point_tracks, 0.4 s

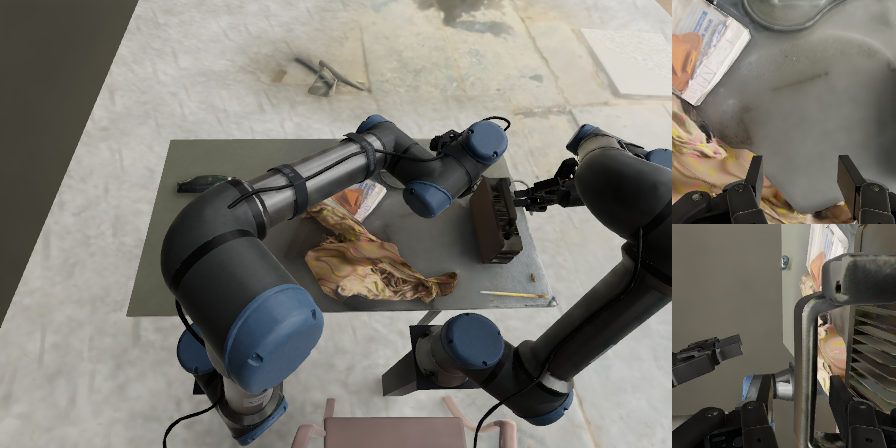R 493 -68 972, -98 10 15, 18 48 86, 41. L 247 -65 908, -3 25 97, 100 0 3, 52. Camera 993, 2 -49 -87
0: (564.1, 193.9, 0.954)
1: (519.6, 192.8, 0.946)
2: (513.9, 204.8, 0.998)
10: (448.9, 181.4, 0.792)
11: (447.1, 198.4, 0.909)
12: (419.0, 198.5, 0.907)

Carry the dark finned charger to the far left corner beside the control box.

0: (615.1, 180.5, 0.848)
1: (561.1, 181.2, 0.856)
2: (555.9, 195.0, 0.905)
10: (452.8, 180.7, 0.790)
11: (450.6, 197.8, 0.908)
12: (422.5, 197.8, 0.906)
